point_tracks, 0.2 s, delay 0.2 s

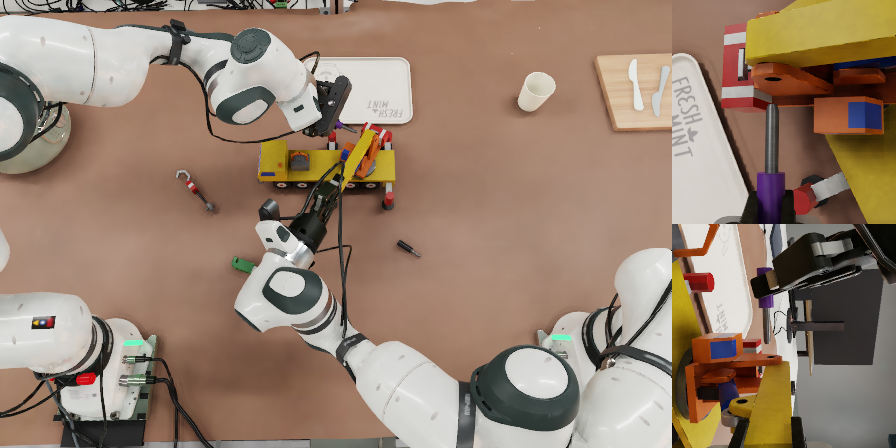R 5 -89 968, 47 -77 44, 6 -46 -88, 27. L -8 -245 1059, 39 17 91, -41 91 1, 16. Camera 1033, -1 -35 -94
0: (311.1, 225.4, 0.916)
1: (337.5, 189.1, 0.989)
2: (338.8, 177.4, 0.948)
10: (310.7, 101.1, 0.950)
11: (329.6, 128.9, 1.059)
12: (335.8, 115.1, 1.058)

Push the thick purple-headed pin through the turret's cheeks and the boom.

0: (311.6, 227.2, 0.922)
1: (338.2, 187.9, 0.983)
2: (338.8, 182.9, 0.965)
10: (310.7, 100.9, 0.950)
11: (331.0, 125.6, 1.059)
12: (334.5, 118.0, 1.058)
